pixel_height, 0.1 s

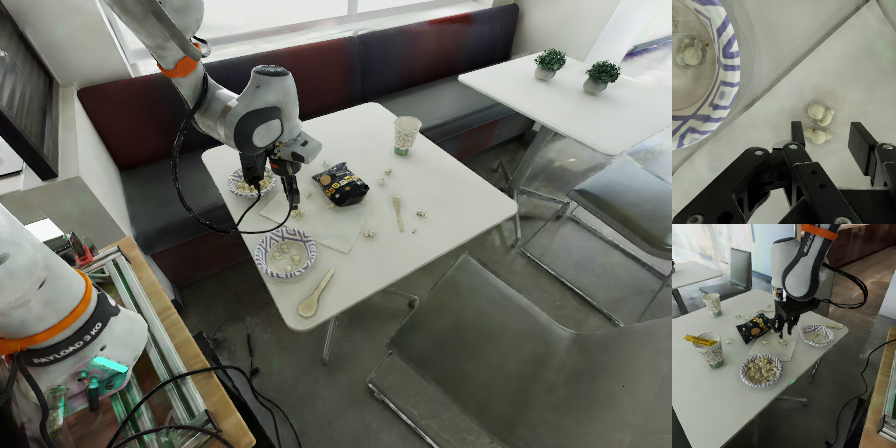R -114 582 591, 2 100 0, -31 0 95, 39. Camera 646, 1 75 66, 100 -1 0

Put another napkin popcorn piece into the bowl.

R292202056499499502499
